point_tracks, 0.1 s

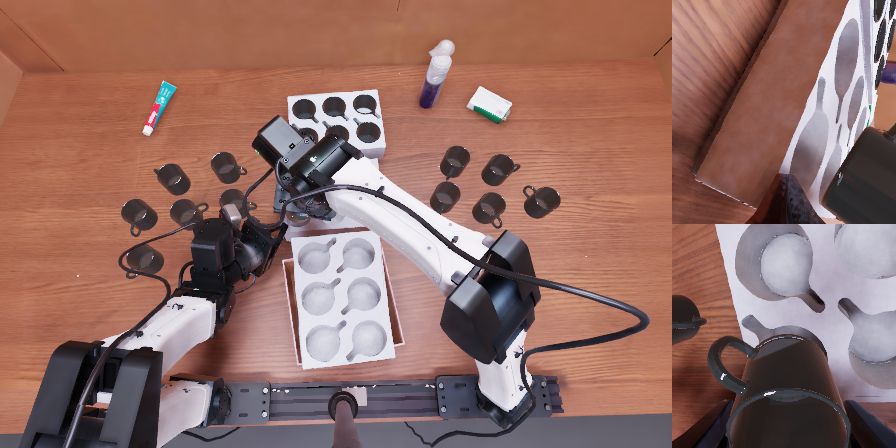R -64 -38 719, -20 13 97, 97 15 18, 50. L -106 10 769, 52 -45 72, 34 -67 -66, 0. Camera 795, 0 -33 -94
0: (310.3, 189.4, 0.602)
1: (282.3, 200.5, 0.712)
2: (320.2, 206.5, 0.725)
10: (239.0, 260.8, 0.683)
11: (283.2, 225.6, 0.763)
12: (280.7, 232.4, 0.776)

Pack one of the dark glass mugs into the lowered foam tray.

0: (307.4, 190.5, 0.608)
1: (283.9, 202.6, 0.719)
2: (314.6, 206.9, 0.729)
10: (239.1, 262.2, 0.685)
11: (283.0, 228.2, 0.767)
12: (280.4, 235.1, 0.780)
